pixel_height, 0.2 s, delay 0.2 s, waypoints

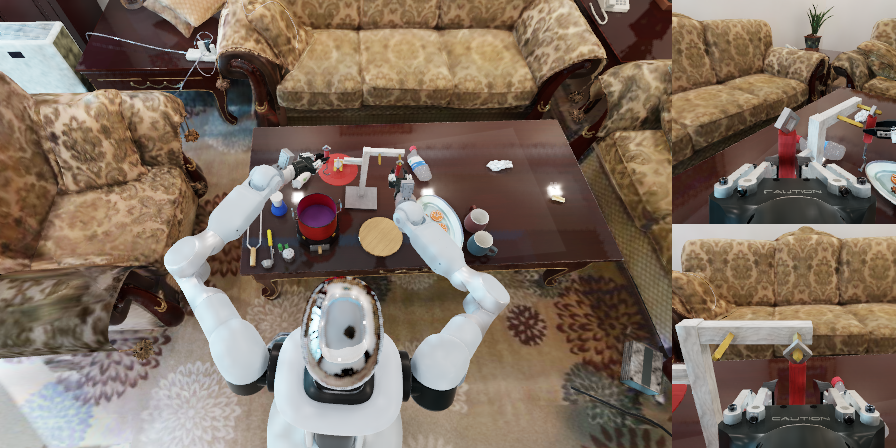R 259 1125 875, 3 35 94, 100 0 -3, 39. L -27 1041 868, 67 37 65, 70 1 -72, 18. Camera 1405, 1 87 48, 100 -1 0

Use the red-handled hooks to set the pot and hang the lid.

R399175292499501501501 L344173330501503499482
